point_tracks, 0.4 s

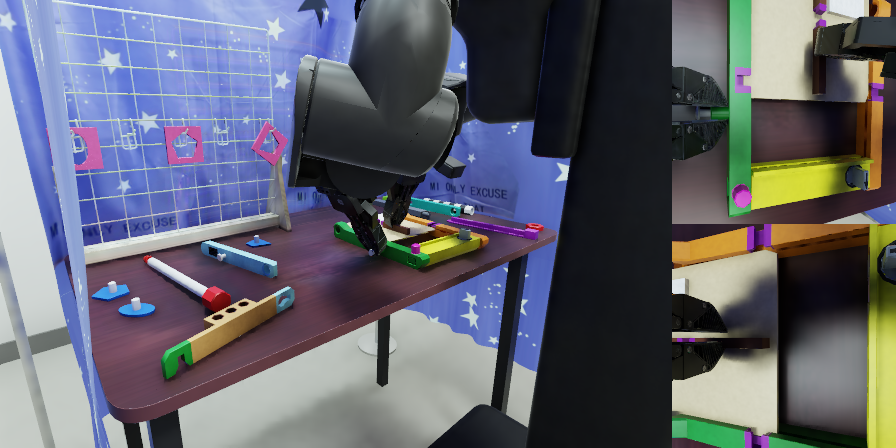R 132 -5 907, -16 86 48, -80 17 -57, 10. L 82 46 778, 41 75 52, 60 21 -77, 15. Camera 281, -1 -96 -27
0: (403.8, 175.5, 0.850)
1: (395.9, 221.0, 0.916)
2: (386.8, 223.1, 0.898)
10: (353.5, 200.3, 0.716)
11: (381.9, 248.5, 0.765)
12: (370.2, 244.2, 0.792)

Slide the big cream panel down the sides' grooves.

0: (418.1, 178.4, 0.820)
1: (407.8, 226.1, 0.881)
2: (401.8, 227.6, 0.869)
10: (352.8, 199.9, 0.716)
11: (378.4, 247.2, 0.772)
12: (371.7, 244.7, 0.787)
